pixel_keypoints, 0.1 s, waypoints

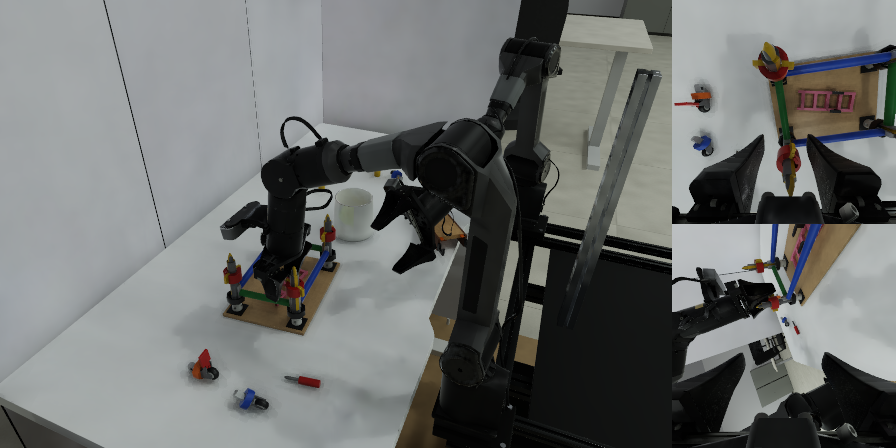R 93 38 873, -71 63 -31, 40 73 56, 99. L -91 97 856, -11 80 59, 43 -50 75, 55. Camera 643, 0 -84 -55

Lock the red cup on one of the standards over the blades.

R599468500542493499566569502 L457502494462566498439608493
